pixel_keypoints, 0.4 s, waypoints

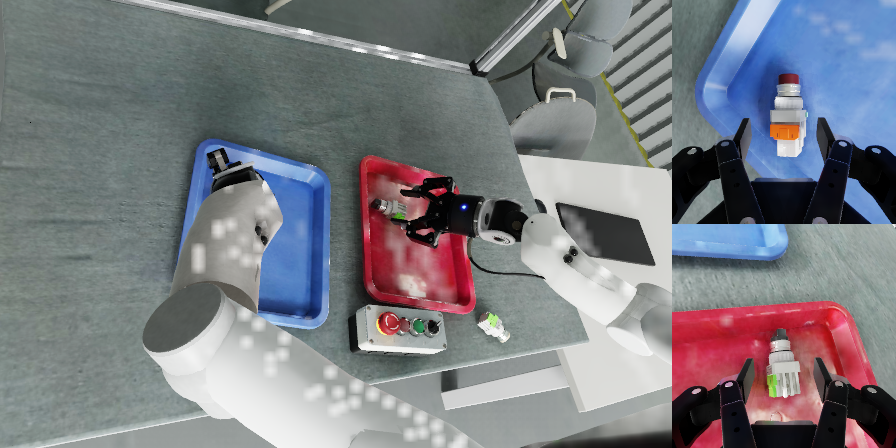R 128 -33 973, -81 -13 58, 34 -90 27, 61. L -179 -46 812, -31 -3 95, 37 92 15, 62. Camera 748, 44 -42 -79

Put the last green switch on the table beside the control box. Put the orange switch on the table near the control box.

R616488511554506509567449511 L398458513400492511381428512
